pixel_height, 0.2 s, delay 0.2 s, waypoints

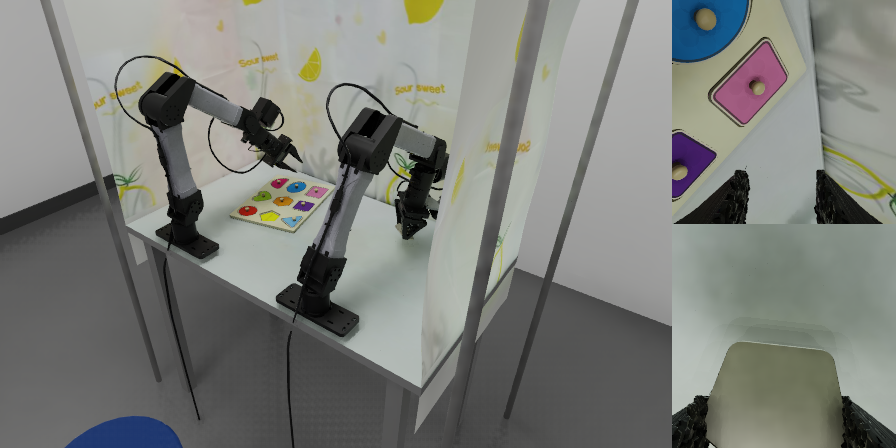R 185 733 1105, -21 98 4, 12 7 -99, 59. L -124 668 1366, 65 72 25, 59 -68 44, 34. Camera 787, 0 54 84, 100 0 0

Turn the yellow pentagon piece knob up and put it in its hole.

R396212093506504512459 L296165118500500501501
